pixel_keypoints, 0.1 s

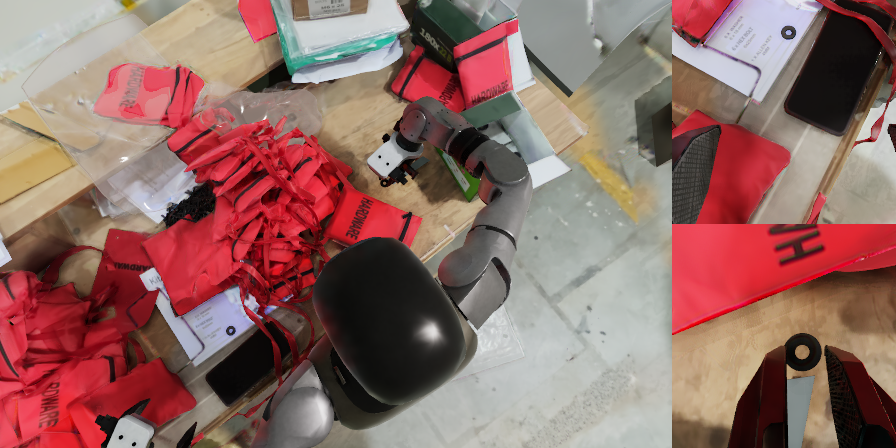R 104 -91 882, -30 57 77, -69 -68 23, 17. L -263 302 673, 28 -38 88, 92 38 -12, 82. Camera 876, -2 -28 -96

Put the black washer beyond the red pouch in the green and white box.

R588368483561432491556421487 L279875500364806500307763501
